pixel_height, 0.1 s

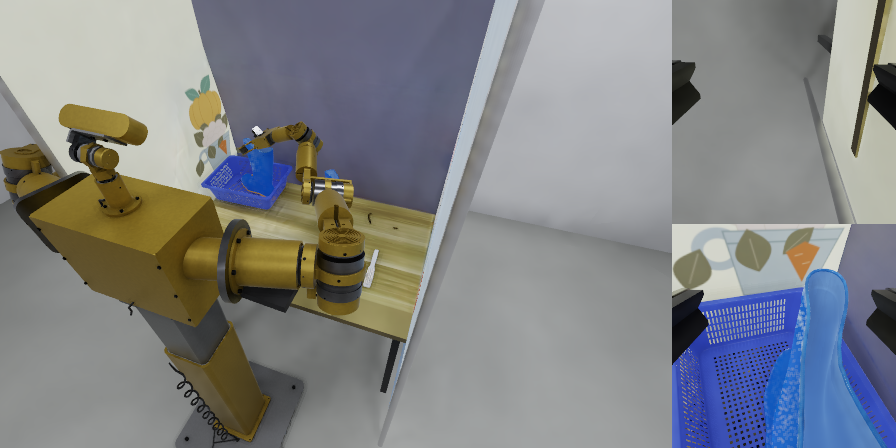R -376 713 1231, -67 47 58, 60 -12 79, 89. L -763 830 1047, -1 100 -2, 94 0 -33, 91. Camera 995, 0 69 72, 100 0 0

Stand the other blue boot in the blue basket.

R246141296501500499502 L147194164
